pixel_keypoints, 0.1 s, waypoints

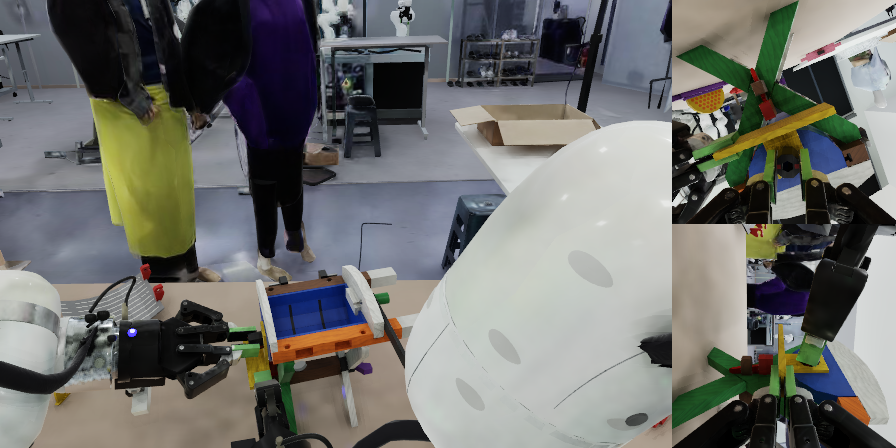R -94 208 652, -27 -42 87, -2 -90 -44, 6. L -118 160 675, 92 3 39, -26 -70 67, 22. Camera 567, -2 -90 -44

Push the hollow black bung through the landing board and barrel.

R444848499429746498428728502 L322678510414668493417683510
